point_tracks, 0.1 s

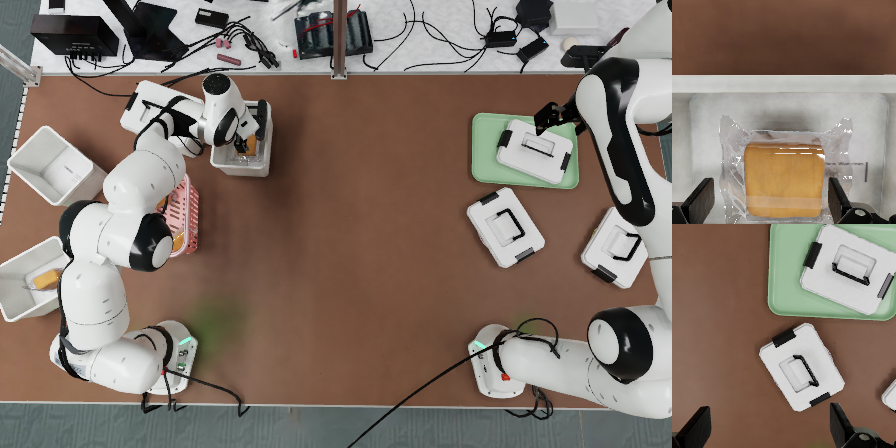R 514 -213 884, 1 26 96, 100 1 -1, 89. L -306 -298 1309, 0 18 98, -5 98 -18, 87. Camera 1302, 0 -19 -98
0: (589.1, 103.3, 0.769)
1: (533.0, 132.6, 0.885)
2: (580.0, 132.8, 0.884)
10: (238.5, 122.3, 1.191)
11: (245.9, 152.3, 1.300)
12: (248.8, 123.2, 1.318)

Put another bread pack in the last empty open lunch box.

10: (232.8, 116.7, 1.138)
11: (240.7, 148.9, 1.245)
12: (244.1, 119.1, 1.266)
